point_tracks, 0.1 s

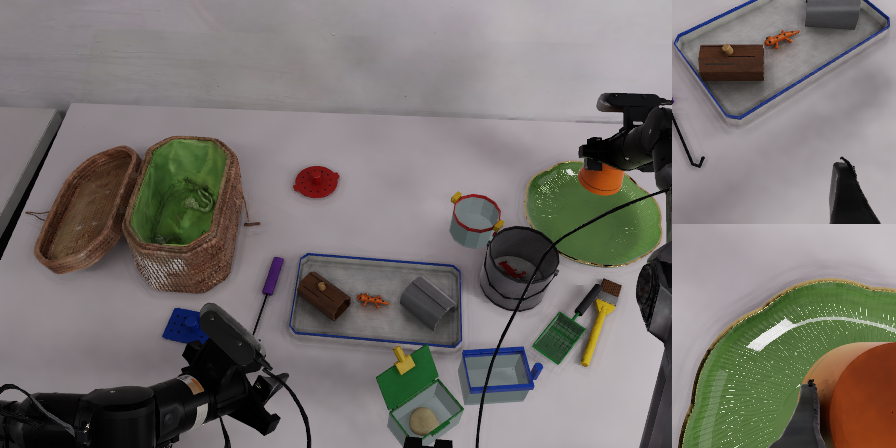R 469 -108 1120, 2 10 99, 100 4 -2, 62. L -85 183 811, 53 -4 85, 73 54 -43, 35. Camera 957, 0 -62 -78
0: (639.8, 145.9, 1.001)
1: (584.6, 160.5, 1.121)
2: (632.5, 162.1, 1.119)
10: (199.7, 396.9, 0.709)
11: (283.2, 385.1, 0.799)
12: (253.2, 357.4, 0.823)

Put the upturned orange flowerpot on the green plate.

0: (642.7, 155.4, 1.034)
1: (604.4, 167.7, 1.155)
2: (628.4, 170.5, 1.151)
10: (199.7, 396.8, 0.709)
11: (282.9, 384.9, 0.799)
12: (253.6, 357.7, 0.822)
